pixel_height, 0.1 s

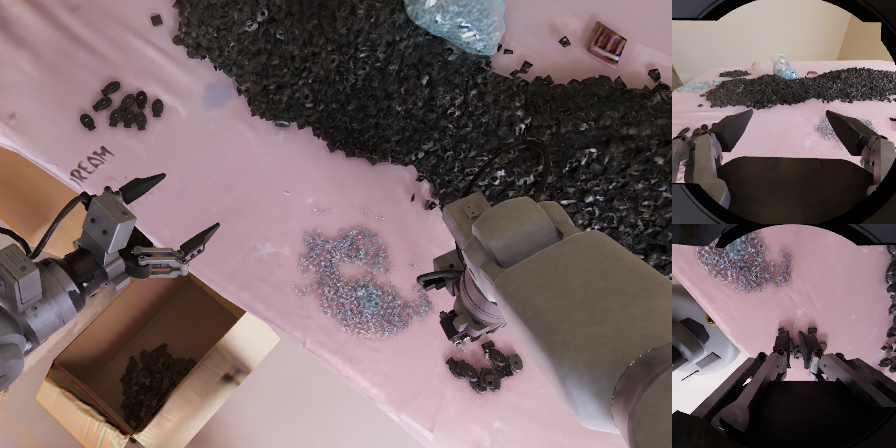R 163 905 260, -1 100 0, 91 1 41, 16. L -176 801 405, 67 25 70, 73 -1 -69, 98. Camera 953, 0 91 42, 100 0 0

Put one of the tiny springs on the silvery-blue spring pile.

R467340048500501499499
